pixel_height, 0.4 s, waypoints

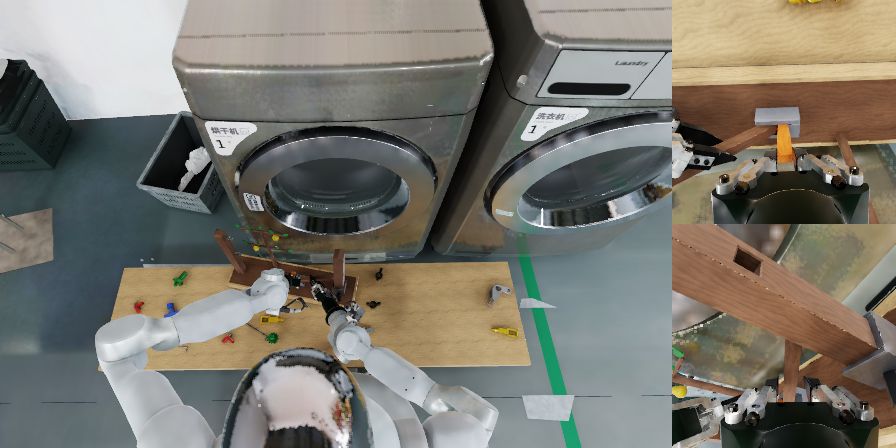R -101 1282 471, -43 40 81, 57 82 -10, 28. L -171 1273 484, 10 86 50, -98 1 19, 16. Camera 1491, -2 88 47, 100 2 0

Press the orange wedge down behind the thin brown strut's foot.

R314279208500500500501 L294275210500500500484
